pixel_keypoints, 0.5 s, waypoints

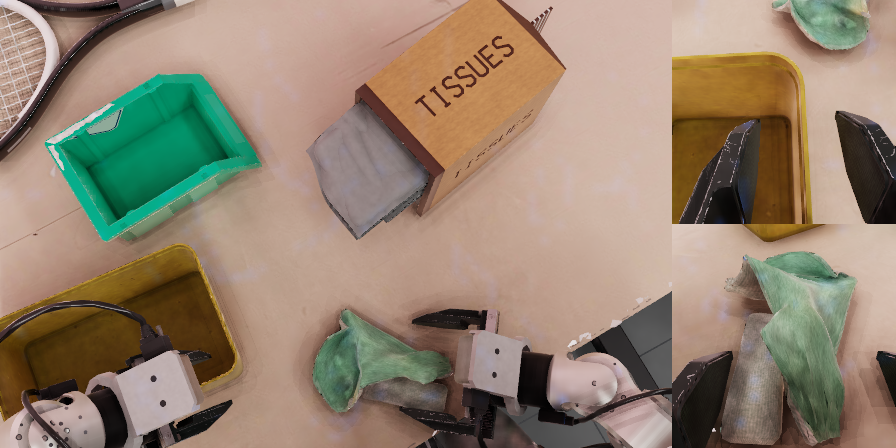R 80 138 812, -90 -3 44, 16 -95 26, 82. L -111 142 747, 68 -15 72, 40 90 -19, 41. Camera 840, 0 -25 -97

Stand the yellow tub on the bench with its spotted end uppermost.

R702733502572789503586635502 L257800500388780501364692499
